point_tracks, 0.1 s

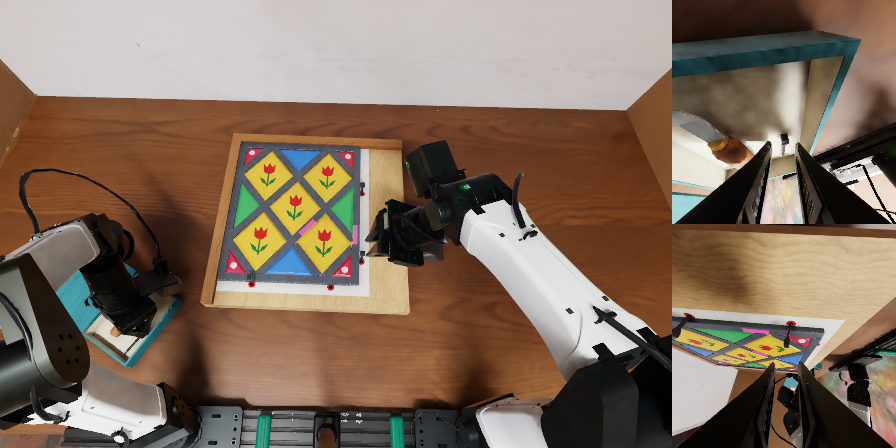R 63 40 648, -54 31 79, -1 93 -37, 22. L -375 200 698, -5 75 66, 80 42 -42, 23. Camera 751, 2 -43 -90
0: (420.5, 225.8, 0.553)
1: (371.5, 235.1, 0.656)
2: (372.1, 257.9, 0.640)
10: (117.5, 289.1, 0.619)
11: (145.8, 334.9, 0.689)
12: (133.0, 322.9, 0.707)

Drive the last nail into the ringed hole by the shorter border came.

0: (420.7, 226.5, 0.555)
1: (372.0, 235.9, 0.657)
2: (372.6, 258.9, 0.641)
10: (119.9, 290.5, 0.624)
11: (147.8, 336.0, 0.695)
12: (135.0, 323.9, 0.713)
